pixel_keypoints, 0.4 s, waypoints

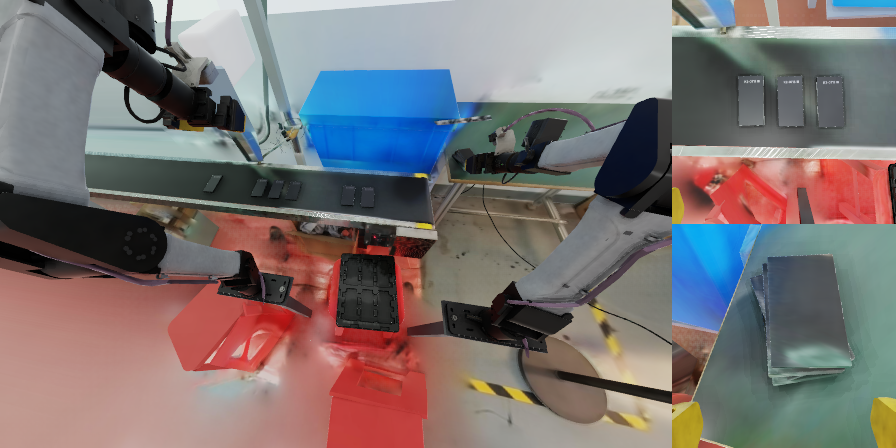R 508 -216 666, -3 -31 95, 99 -13 -1, 72. L -266 -220 430, 12 1 99, 99 8 -12, 94. Camera 546, -8 -51 -86

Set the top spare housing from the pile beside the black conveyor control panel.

R675408502633409500655404501
